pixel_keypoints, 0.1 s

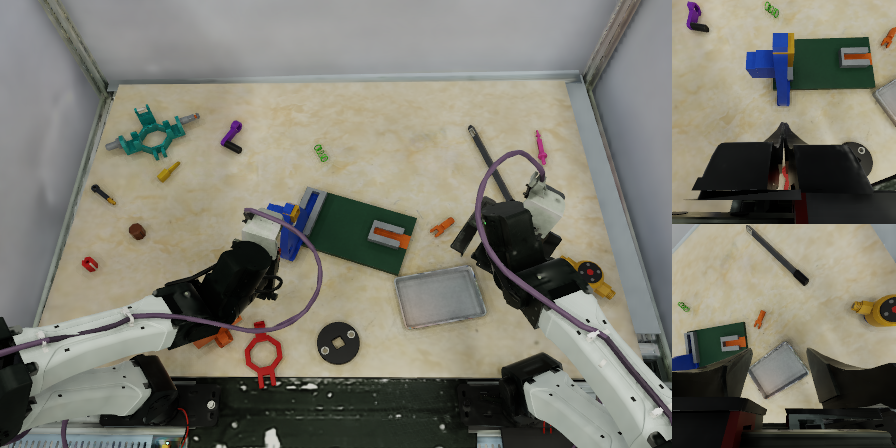R 266 38 915, 19 -32 93, 88 48 -2, 86. L -113 72 953, 31 -43 85, 94 29 -20, 0. Camera 953, -4 -49 -87

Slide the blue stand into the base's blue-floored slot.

R658575500626511500679554500 L417606549452558544442554545
